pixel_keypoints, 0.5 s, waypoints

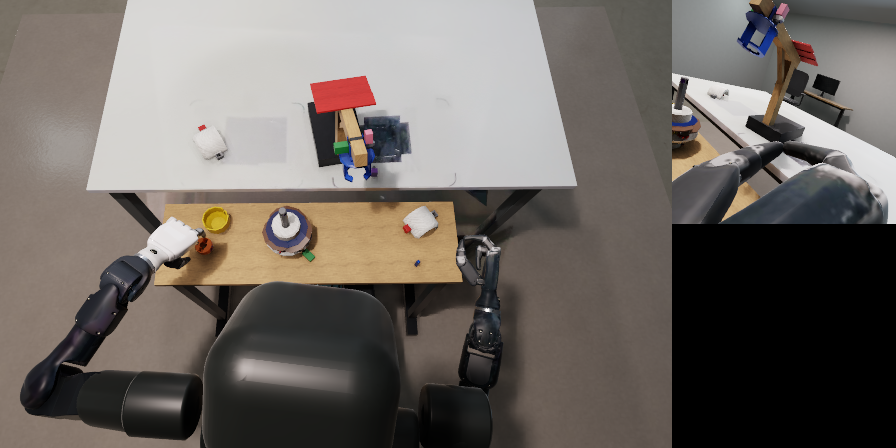R 281 30 994, -67 -72 20, 72 -69 -9, 0, tips -1 99 165, 6 127 168, -6 102 117, -26 105 118, -44 107 116. L -343 56 1089, 11 16 98, 53 -85 8, 57, tips -7 68 182, -5 144 188, 9 98 122, 27 101 123, 45 104 119. Camera 1085, 0 -37 -93

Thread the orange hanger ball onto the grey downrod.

R689580517651519510658511512t500500500i500501500r500500500l500500500 L352518535376510536353549527t500500500i500500500
